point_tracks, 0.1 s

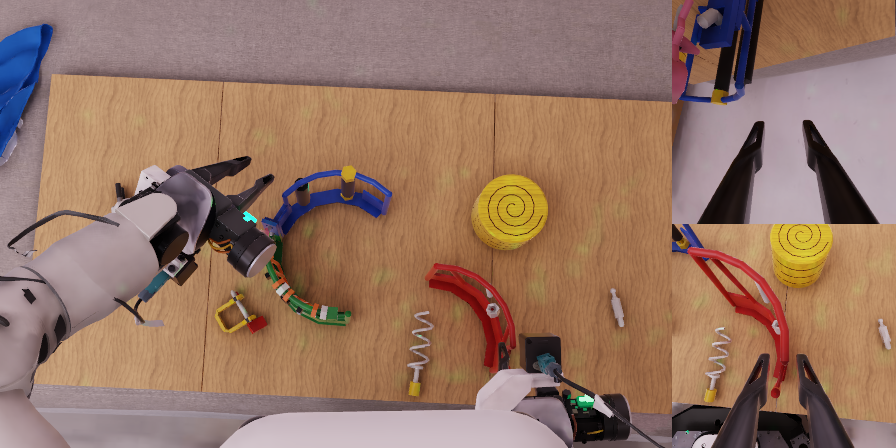R 173 120 915, -4 -59 81, 100 -4 2, 19. L -84 -47 929, 51 -39 76, -78 -59 22, 27. Camera 1058, 0 -18 -98
0: (542.0, 445.7, 0.818)
1: (495.7, 349.5, 0.914)
2: (535.7, 347.9, 0.915)
10: (170.2, 224.2, 0.837)
11: (231.6, 162.3, 0.934)
12: (267.9, 189.8, 0.923)

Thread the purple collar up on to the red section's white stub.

0: (542.0, 445.8, 0.818)
1: (495.0, 349.6, 0.914)
2: (536.4, 347.9, 0.915)
10: (168.9, 228.3, 0.848)
11: (229.3, 169.2, 0.946)
12: (265.0, 198.3, 0.936)
